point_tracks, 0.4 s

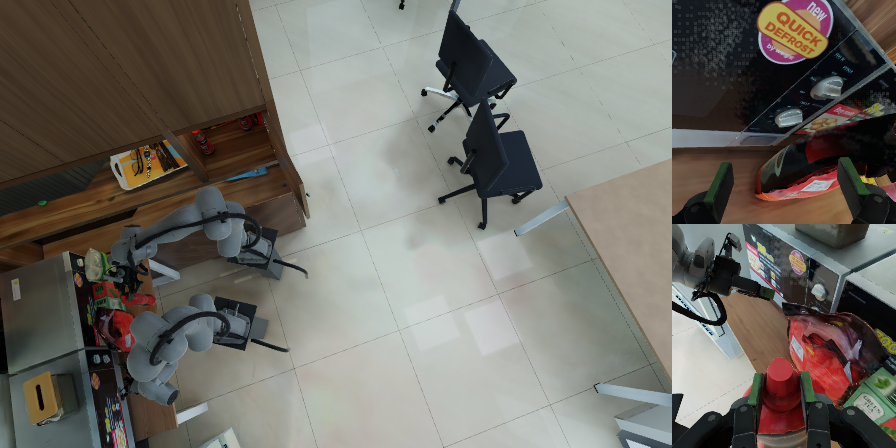R -968 336 1748, -20 96 22, -98 -21 6, 36. L -1021 701 1809, -89 -19 42, 0 -91 -41, 91. Camera 2121, 0 -30 -95
0: (128.4, 272.6, 1.722)
1: (132.2, 298.1, 1.747)
2: (120.7, 295.4, 1.750)
10: (139.3, 379.7, 1.759)
11: (119.6, 361.9, 1.786)
12: (125.0, 379.4, 1.831)

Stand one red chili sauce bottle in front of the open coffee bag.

0: (126.5, 281.7, 1.746)
1: (126.6, 306.2, 1.768)
2: (122.4, 305.2, 1.769)
